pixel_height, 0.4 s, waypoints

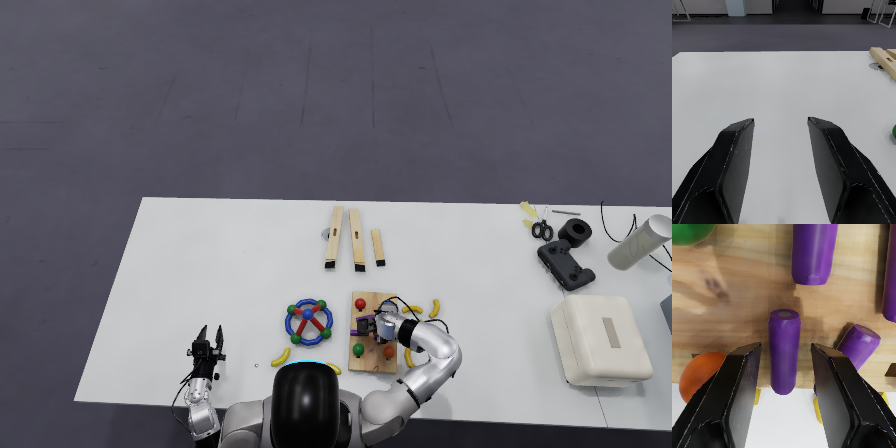R 132 1139 351, 1 100 0, 3 0 100, 29. L -324 1052 342, 0 17 98, 100 0 0, 33. Camera 1184, 0 84 54, 100 0 0

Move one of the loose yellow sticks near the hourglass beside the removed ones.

R381331101501500503502 L212329135500499499501
